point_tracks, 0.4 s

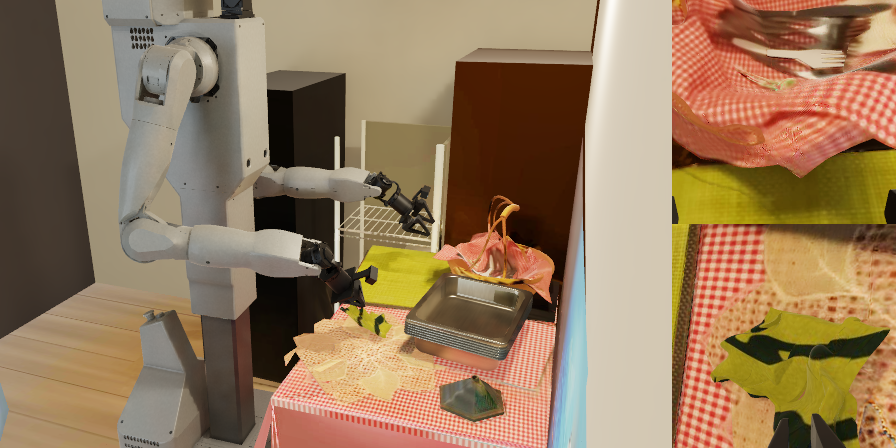R 69 216 1735, 57 61 55, -11 72 -69, 10. L 304 9 2079, 78 62 6, -30 46 -83, 89. Base. Camera 900, 0 -94 -34
0: (336.3, 278.2, 1.669)
1: (361.6, 298.7, 1.745)
2: (360.7, 307.6, 1.724)
10: (400.6, 203.6, 2.071)
11: (425.8, 234.6, 2.033)
12: (431.9, 219.0, 2.124)
base: (0.000, 0.000, 0.000)

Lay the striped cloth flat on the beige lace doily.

0: (333.6, 284.4, 1.631)
1: (360.0, 305.5, 1.706)
2: (359.2, 313.3, 1.688)
base: (0.000, 0.000, -0.001)
